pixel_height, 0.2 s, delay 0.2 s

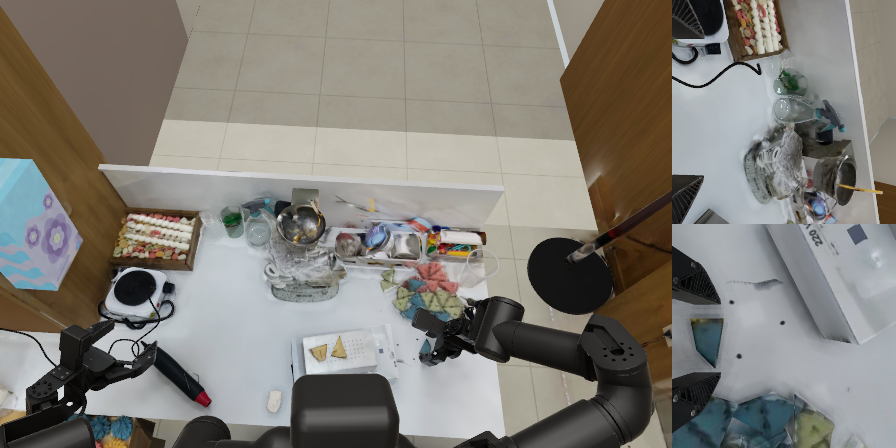R 271 1286 339, -26 96 11, 37 -1 93, 63. L -418 1001 295, 34 58 74, 91 0 -42, 108. Camera 1316, 1 87 49, 100 -1 0

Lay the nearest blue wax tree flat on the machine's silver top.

R426347015499500500468
